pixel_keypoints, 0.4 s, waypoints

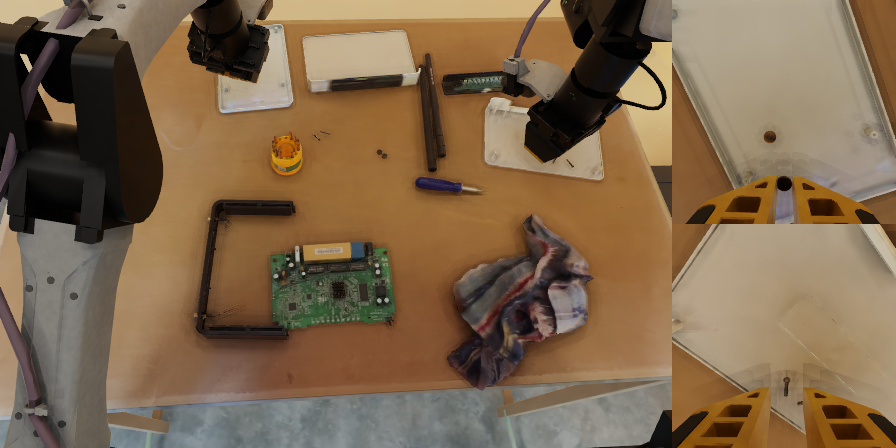R 293 -106 659, -3 44 90, 80 -53 29, 17. L -138 -221 688, 0 17 99, 96 26 -5, 7. Camera 562, 2 -44 -90

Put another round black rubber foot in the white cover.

R752296500699397499718376501 L384205514412279511398274511
